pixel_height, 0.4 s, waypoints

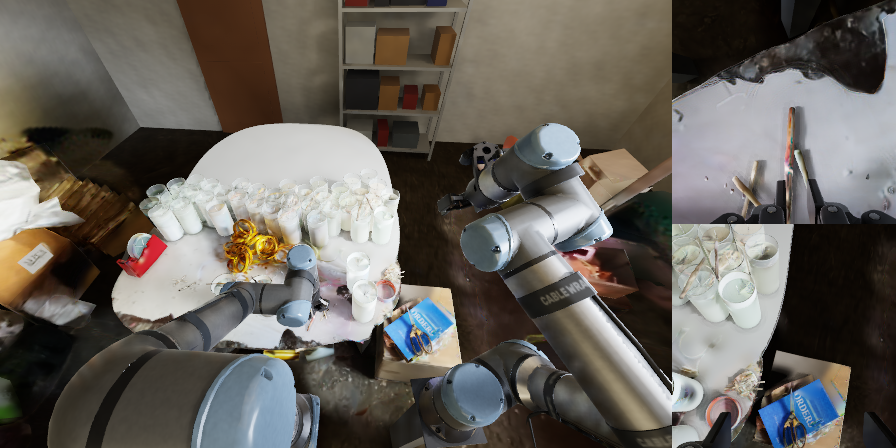R 313 506 509, -4 89 45, 100 0 9, 88. L -104 875 409, 0 100 0, -95 0 31, 18. Camera 925, -2 73 68, 100 2 0

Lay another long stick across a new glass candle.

L313312044500503500500
